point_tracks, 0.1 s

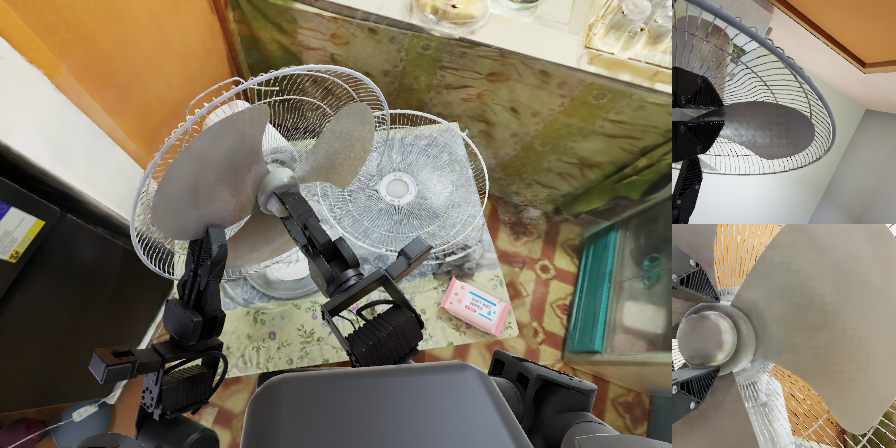R -77 -29 572, -56 -71 43, 0 52 85, 58. L -178 14 528, 24 -96 -14, 77 28 -58, 12. Camera 898, 0 -35 -94
0: (329.0, 263.6, 0.521)
1: (283.2, 189.9, 0.539)
2: (288.9, 218.7, 0.606)
10: (195.0, 311.8, 0.544)
11: (217.5, 237.0, 0.518)
12: (204.7, 230.4, 0.537)

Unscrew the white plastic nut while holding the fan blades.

0: (329.0, 263.2, 0.520)
1: (284.1, 194.4, 0.548)
2: (287.9, 213.6, 0.593)
10: (195.3, 312.0, 0.544)
11: (215.1, 235.9, 0.522)
12: (207.0, 231.8, 0.533)
